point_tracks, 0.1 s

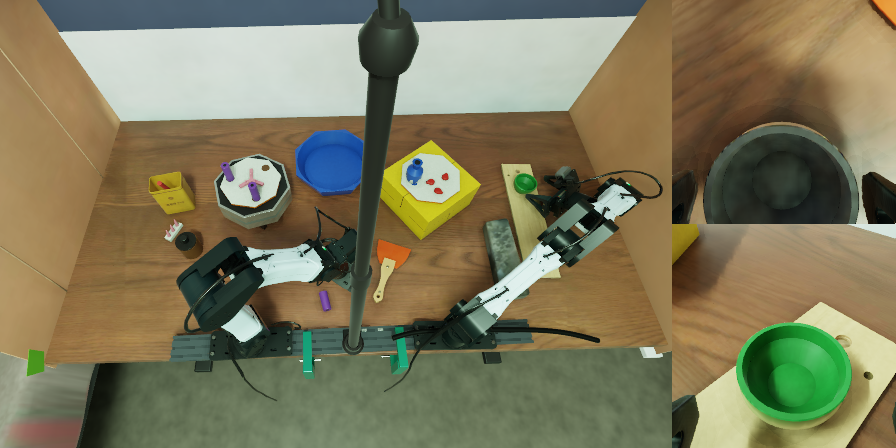R 599 -104 1115, -61 -39 70, 74 -59 32, 91. L 23 123 1020, 21 16 96, 82 51 -26, 81. Camera 992, 0 -47 -88
0: (582.6, 202.8, 1.032)
1: (528.5, 199.3, 1.097)
2: (550.1, 178.2, 1.133)
10: (335.3, 267.3, 0.904)
11: (360.2, 280.1, 1.006)
12: (329.4, 259.7, 1.033)

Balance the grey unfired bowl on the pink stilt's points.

0: (582.6, 202.8, 1.032)
1: (528.4, 199.4, 1.097)
2: (550.2, 178.1, 1.133)
10: (334.6, 267.7, 0.905)
11: (359.6, 280.8, 1.007)
12: (329.1, 260.4, 1.035)
